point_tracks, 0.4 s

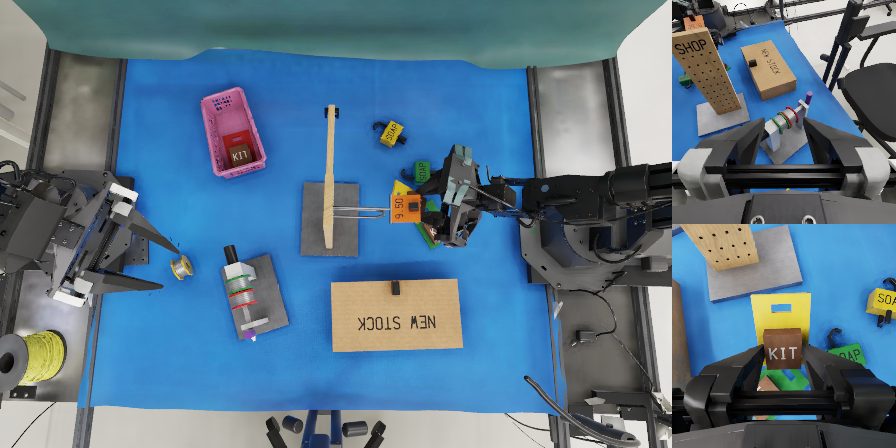R 150 -37 730, -70 0 72, 23 -95 22, 37. L -231 55 520, 83 41 37, -37 91 -18, 43. Camera 771, 1 -19 -98
0: (479.7, 201.7, 0.644)
1: (414.5, 218.8, 0.724)
2: (420.3, 189.6, 0.737)
10: (59.9, 228.3, 0.475)
11: (148.8, 288.2, 0.514)
12: (170.4, 243.7, 0.526)

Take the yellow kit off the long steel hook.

0: (498.6, 183.1, 0.616)
1: (441.4, 203.2, 0.718)
2: (447.3, 179.8, 0.726)
10: (59.9, 228.4, 0.475)
11: (148.9, 288.1, 0.514)
12: (170.4, 243.7, 0.526)
